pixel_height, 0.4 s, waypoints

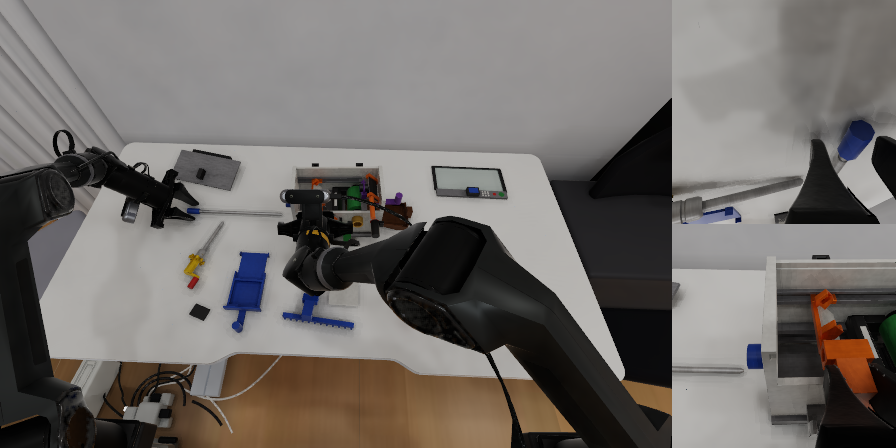R -39 575 404, 1 50 87, 100 -2 0, 20. L -360 665 472, 50 86 12, 5 -17 98, 36. Camera 684, 0 84 54, 100 0 0

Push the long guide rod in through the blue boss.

R317212110500500500480 L191210019501500500496
